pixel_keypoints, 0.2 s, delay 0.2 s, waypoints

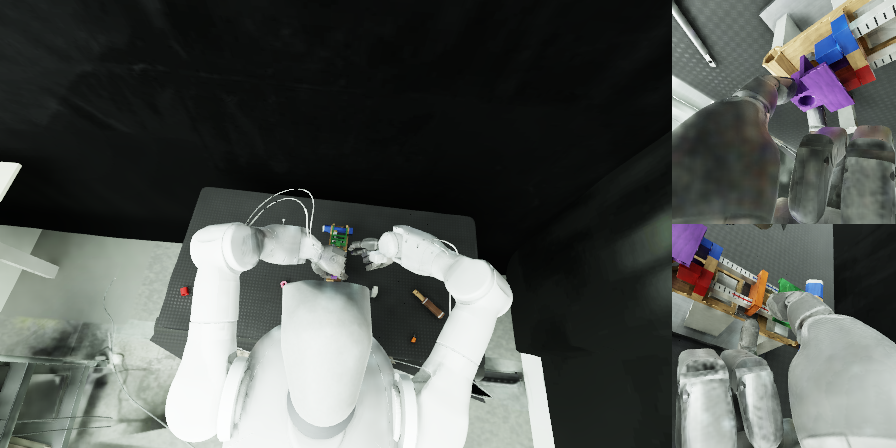R 56 94 1161, -94 7 33, -31 -58 -76, 18, tips -41 -83 194, -37 -105 192, -21 -77 97, -3 -80 91, 17 -87 79. L -7 183 1144, 2 43 90, 100 -1 -2, 17, tips -42 88 192, -41 112 193, -20 80 100, 0 82 92, 19 85 84. Camera 1242, 2 -43 -90

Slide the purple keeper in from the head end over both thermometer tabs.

R549537500517544504513534497t500500500i500501500m500500500 L497562502500579502495578501t500500500i500501500r500500500l500500500
